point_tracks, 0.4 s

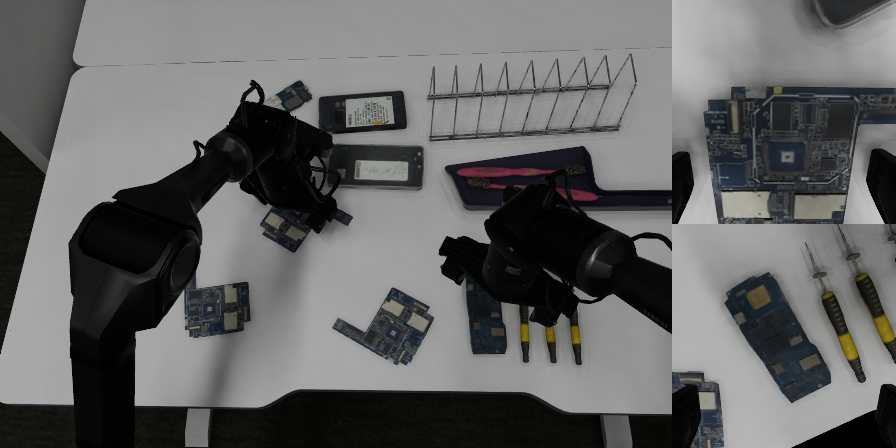R 206 86 775, 11 38 92, 86 43 -28, 93. L -66 -22 947, 8 41 91, 84 45 -29, 92. Camera 858, -8 -42 -91
0: (513.7, 261.2, 0.665)
1: (458.1, 272.0, 0.791)
2: (541.5, 313.5, 0.759)
10: (280.5, 171.9, 0.839)
11: (323.9, 226.6, 0.931)
12: (263.9, 194.1, 0.963)

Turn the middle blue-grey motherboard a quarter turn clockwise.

0: (513.5, 260.8, 0.665)
1: (457.7, 271.7, 0.791)
2: (541.8, 313.4, 0.758)
10: (271.8, 159.6, 0.803)
11: (318.1, 217.9, 0.895)
12: (255.5, 184.2, 0.928)
